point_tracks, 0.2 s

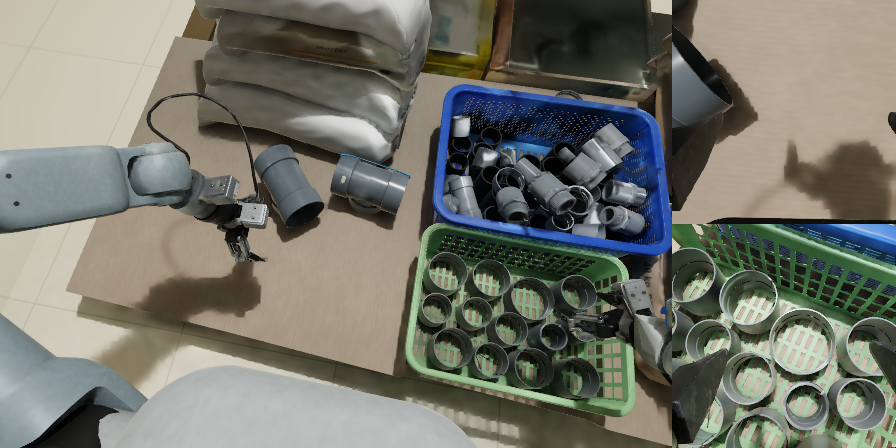R 460 146 795, -16 -18 97, 96 -25 11, 91. L -146 32 894, 45 37 81, -11 93 -36, 100. Camera 1026, 0 -37 -93
0: (629.8, 326.8, 0.678)
1: (550.5, 308.4, 0.788)
2: (602.6, 293.0, 0.801)
10: (231.9, 217.4, 0.797)
11: (263.5, 265.8, 0.872)
12: (272.9, 213.2, 0.916)

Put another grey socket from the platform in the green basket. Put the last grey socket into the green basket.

0: (621.0, 328.0, 0.669)
1: (543.2, 305.7, 0.785)
2: (605.3, 298.9, 0.790)
10: (205.7, 211.6, 0.805)
11: (239.6, 260.4, 0.879)
12: (249.6, 208.2, 0.925)
